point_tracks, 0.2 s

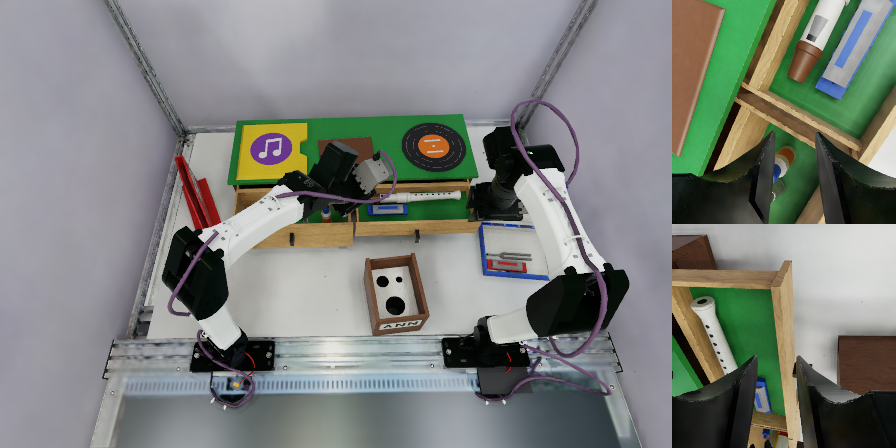R 324 -26 877, 17 32 93, -4 95 -31, 31. L 44 -64 928, 54 -8 84, 47 85 -22, 32. Camera 956, -2 -50 -87
0: (484.6, 192.5, 0.765)
1: (473.5, 202.6, 0.885)
2: (475.1, 223.0, 0.869)
10: (326.5, 199.6, 0.828)
11: (358.8, 207.1, 0.922)
12: (348.7, 189.7, 0.934)

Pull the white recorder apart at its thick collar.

0: (471.6, 185.9, 0.767)
1: (463.1, 195.1, 0.887)
2: (464.0, 215.6, 0.873)
10: (335.3, 193.8, 0.829)
11: (369.3, 204.6, 0.917)
12: (362.3, 185.9, 0.928)
